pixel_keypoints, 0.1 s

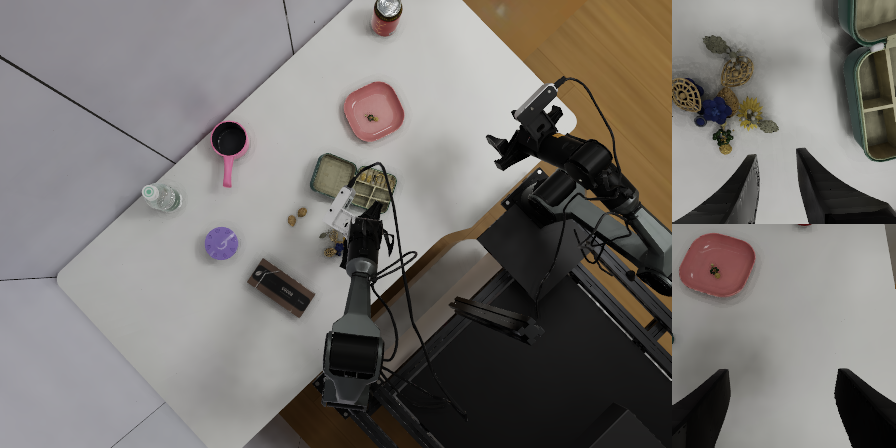R 343 -196 1221, -44 -40 80, 73 -68 5, 68. L 54 28 1373, 0 5 100, 48 -87 4, 26. Camera 1436, 0 -6 -100

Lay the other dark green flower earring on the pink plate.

R709383500651380500683333500 L523545508526531507516561506
